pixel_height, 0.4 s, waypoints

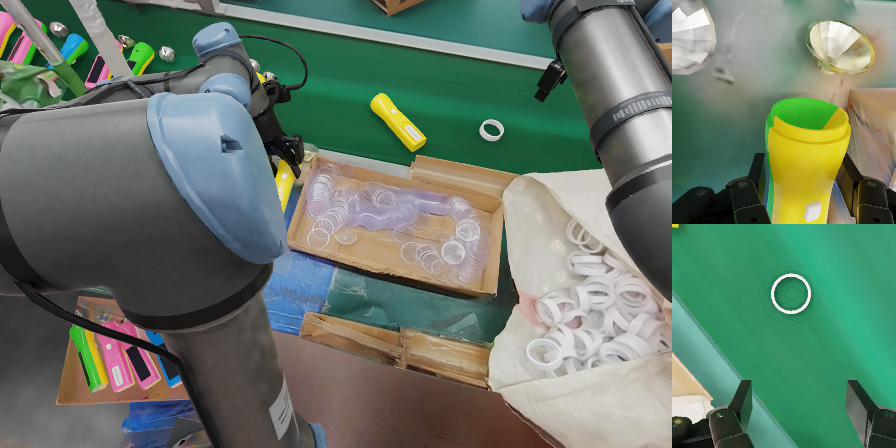R 438 588 586, -1 100 1, 72 0 69, 64. L -105 733 473, 30 92 -24, 93 -34 -16, 50. Camera 768, 1 90 43, 100 -1 0

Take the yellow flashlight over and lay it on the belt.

R526090191508498508501 L273136129501501500460
